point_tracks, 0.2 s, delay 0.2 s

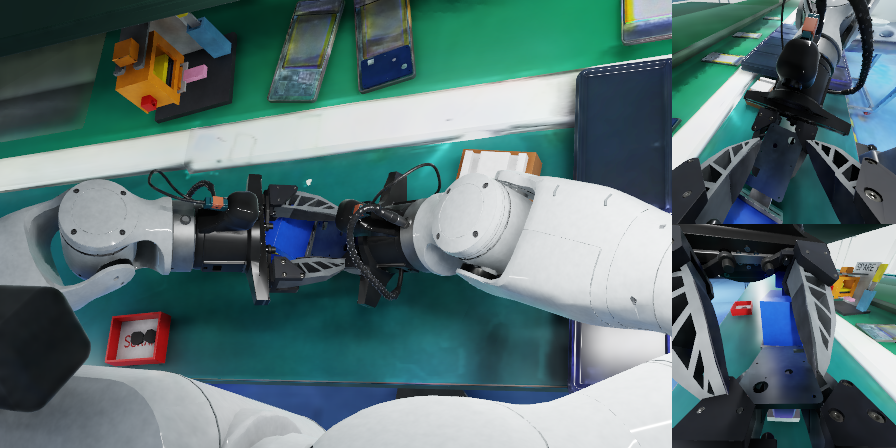R 2 24 927, -60 6 80, 26 -93 26, 19. L 3 18 878, 97 3 26, 9 89 -45, 50. Camera 817, -45 -36 -82
0: (406.4, 239.7, 0.831)
1: (333.7, 260.3, 0.922)
2: (342.2, 228.8, 0.932)
10: (230.5, 237.2, 0.847)
11: (342.0, 268.9, 0.862)
12: (335.9, 211.8, 0.894)

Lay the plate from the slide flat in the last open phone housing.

0: (411.1, 239.1, 0.829)
1: (336.6, 263.2, 0.919)
2: (347.8, 223.2, 0.931)
10: (227.0, 230.1, 0.848)
11: (336.0, 245.0, 0.876)
12: (332.8, 220.8, 0.890)
